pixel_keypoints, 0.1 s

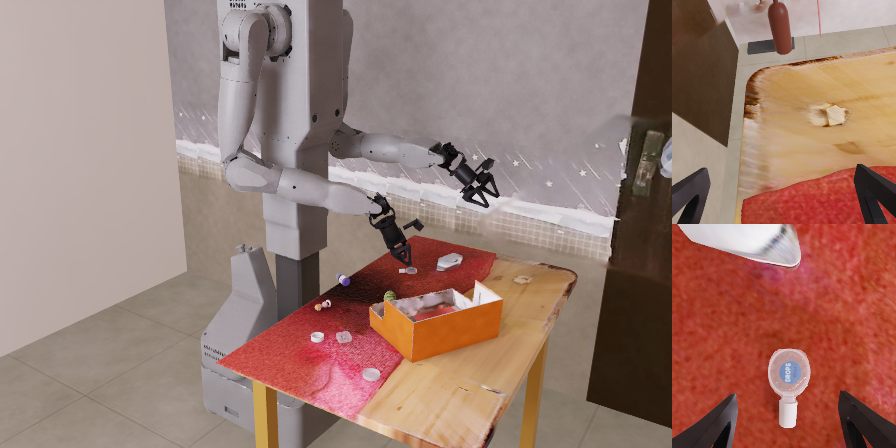R 230 116 2117, 48 81 34, 9 34 -94, 62. L 515 -81 2135, 69 71 -16, -58 40 -71, 89. Base. Head 0 66. Camera 884, 0 -94 -34

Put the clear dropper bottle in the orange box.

R554514501568551499573564504 L628426500647473500660455500 B500500500
